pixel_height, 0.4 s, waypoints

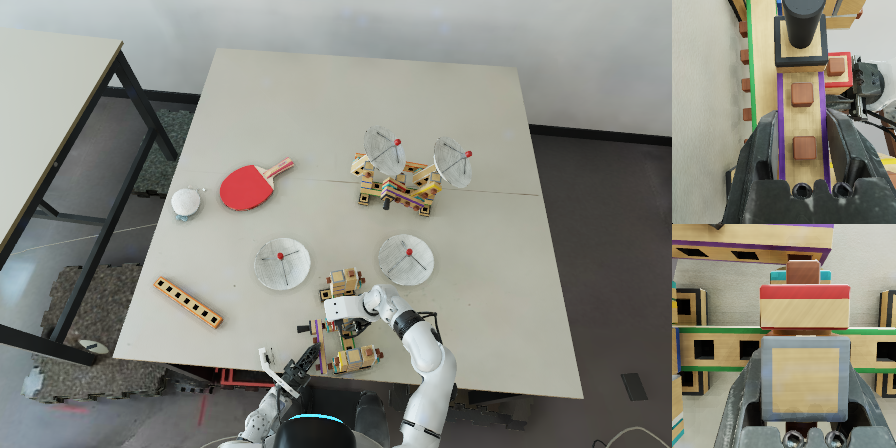R 35 983 242, -48 87 -10, -19 1 98, 31. L -33 987 181, 61 -2 79, 0 -100 -3, 31. Camera 1050, 1 88 47, 100 -1 0

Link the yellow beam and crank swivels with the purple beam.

R345322066500500500469 L318347063497501500469
